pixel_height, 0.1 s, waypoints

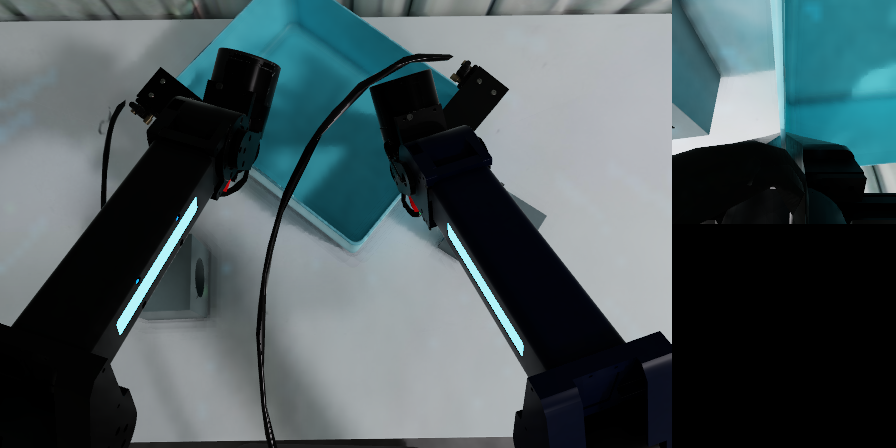R 145 676 301, 33 79 52, -77 -9 64, 4. L -158 674 300, -30 85 43, -63 17 -76, 4. Camera 763, 0 96 26, 100 0 0

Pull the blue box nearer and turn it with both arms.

R435170086494526506496 L210113089502528498496
